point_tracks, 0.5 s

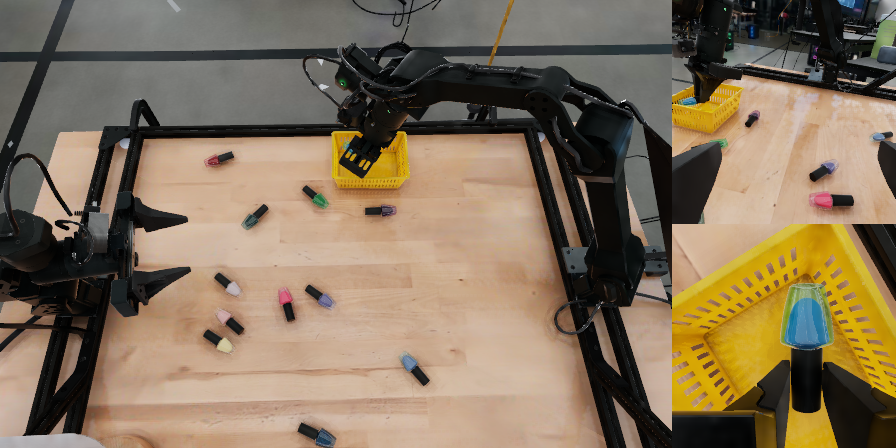R 57 -144 824, -23 29 93, 51 -78 37, 15. L -228 30 606, 97 -14 20, 22 84 -50, 80. Camera 742, 0 -42 -91
0: (385.3, 120.9, 0.713)
1: (360.4, 158.4, 0.818)
2: (368.8, 145.8, 0.831)
10: (92.9, 256.9, 0.582)
11: (182.8, 274.8, 0.581)
12: (180.4, 216.4, 0.631)

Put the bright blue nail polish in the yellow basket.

0: (382.7, 132.4, 0.742)
1: (357.8, 169.6, 0.844)
2: (369.1, 152.6, 0.862)
10: (92.9, 257.0, 0.582)
11: (182.8, 274.8, 0.581)
12: (180.4, 216.4, 0.631)
